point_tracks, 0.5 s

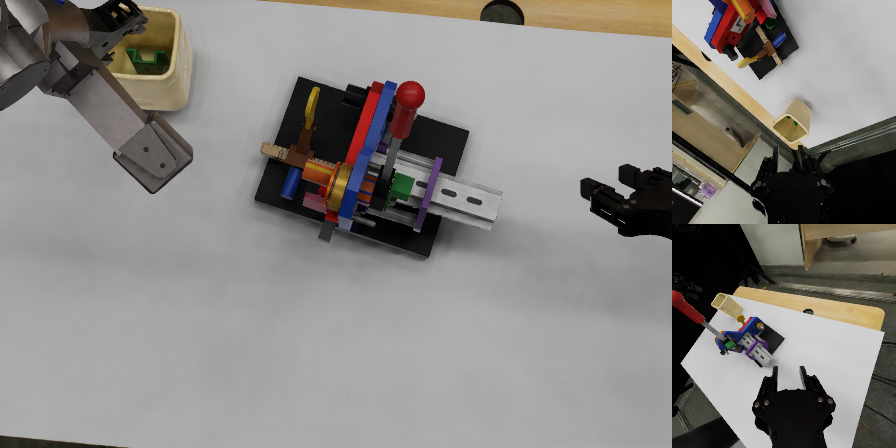R 250 -36 943, -50 -35 79, 86 -29 42, 39. L -200 -168 954, 13 -15 98, -75 63 19, 35. Camera 1087, 0 -20 -98
0: (717.4, 231.3, 0.848)
1: (587.9, 192.8, 0.931)
2: (636.6, 174.9, 0.955)
10: (66.8, 36.3, 0.837)
11: (95.9, 60.3, 0.960)
12: (138.6, 20.0, 0.949)

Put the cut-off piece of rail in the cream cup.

0: (717.6, 231.2, 0.848)
1: (587.8, 192.6, 0.930)
2: (636.9, 174.7, 0.955)
10: (45.3, 46.1, 0.833)
11: (97.2, 84.6, 0.955)
12: (123.5, 29.4, 0.945)
